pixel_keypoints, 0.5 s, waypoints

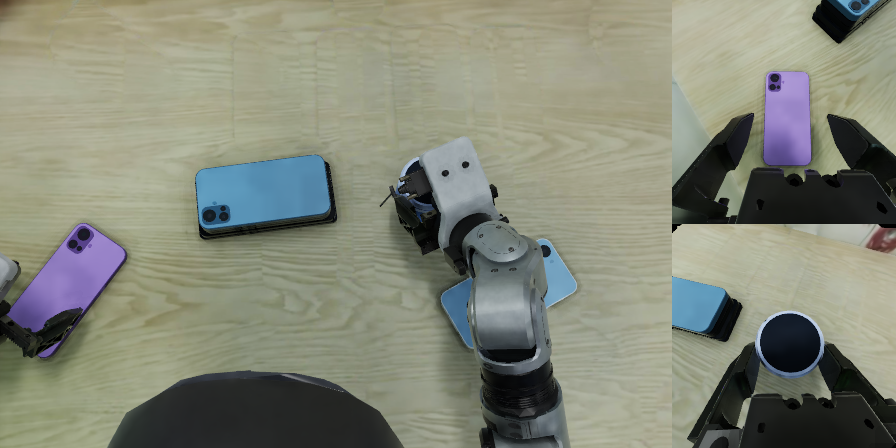R 97 -36 686, -30 -45 84, 92 -37 13, 56. L -304 70 656, 36 -29 89, 82 54 -16, 82. Camera 705, 0 -26 -97

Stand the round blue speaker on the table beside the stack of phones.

R635534523556473521608440518 L120680500245642500171560500
